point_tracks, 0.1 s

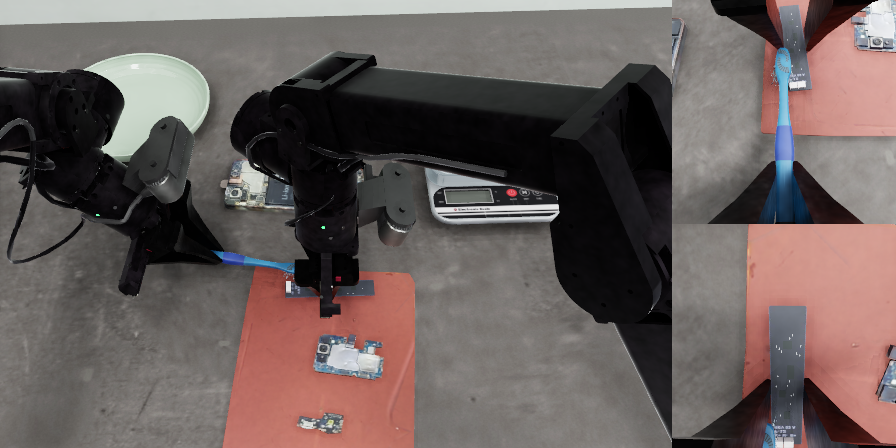R -11 61 720, 1 64 76, 2 76 -64, 19. L -129 30 705, 67 49 57, -6 79 -61, 10. Camera 612, 0 -63 -78
0: (323.5, 206.4, 0.628)
1: (325.6, 267.7, 0.732)
2: (325.9, 298.4, 0.707)
10: (109.5, 193.0, 0.637)
11: (207.1, 264.9, 0.696)
12: (212.0, 241.3, 0.714)

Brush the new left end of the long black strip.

0: (323.6, 206.3, 0.628)
1: (325.7, 269.4, 0.731)
2: (326.0, 296.6, 0.709)
10: (108.8, 199.3, 0.635)
11: (206.9, 267.5, 0.697)
12: (210.3, 251.3, 0.709)
